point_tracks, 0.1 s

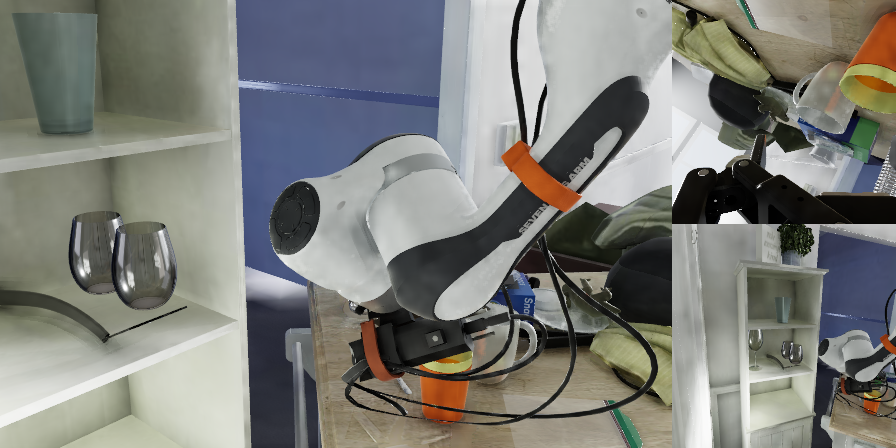R 153 116 863, 56 35 75, -82 35 46, 89. Camera 544, 0 -96 -27
0: (410.1, 288.1, 0.773)
1: (494.4, 302.1, 0.838)
2: (418.0, 326.2, 0.887)

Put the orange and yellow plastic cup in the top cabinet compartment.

0: (400.1, 320.6, 0.774)
1: (480.5, 332.2, 0.845)
2: (401.9, 339.8, 0.897)
